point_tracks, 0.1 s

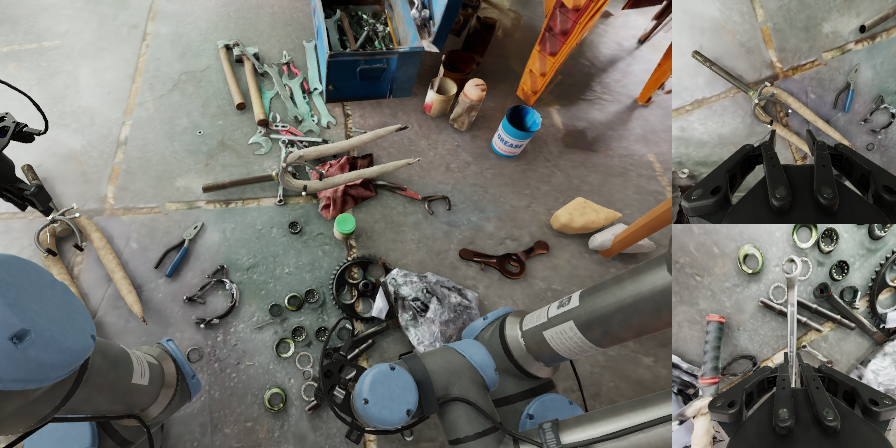R 55 359 758, -4 47 88, 48 -77 42, 13. L -612 -32 786, -3 48 88, 97 22 -8, 48. Camera 880, 4 -47 -88
0: (371.0, 403.5, 0.652)
1: (360.1, 415.1, 0.751)
2: (367.6, 398.9, 0.765)
10: (-8.7, 172.9, 0.681)
11: (50.6, 211.7, 0.784)
12: (20.2, 204.4, 0.789)

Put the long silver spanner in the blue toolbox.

0: (369.7, 403.2, 0.650)
1: (360.3, 411.7, 0.752)
2: (364.9, 401.8, 0.761)
10: (-8.7, 172.8, 0.681)
11: (50.6, 211.7, 0.784)
12: (20.2, 204.4, 0.789)
